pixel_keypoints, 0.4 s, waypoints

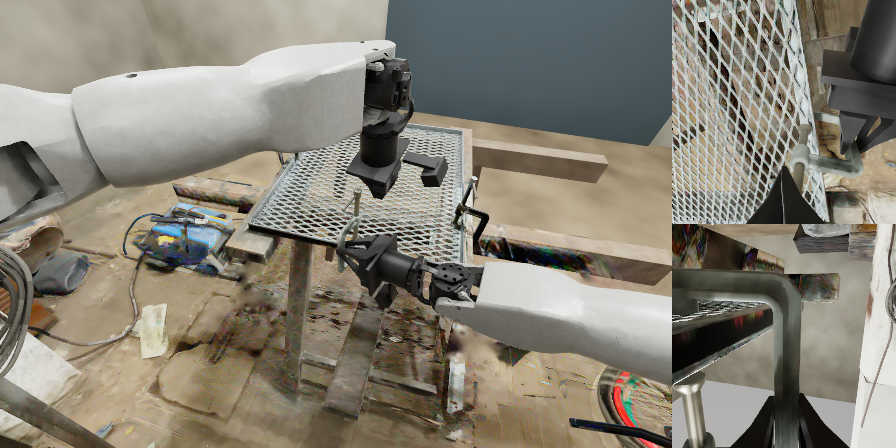R 14 49 640, -81 -26 53, -57 58 -59, 14. L 74 -54 587, 9 60 80, -46 73 -50, 0. Base. Camera 1333, 0 -72 -69

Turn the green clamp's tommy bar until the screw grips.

R565561504511527497505536510 L544379509540464509545452509 B500500500
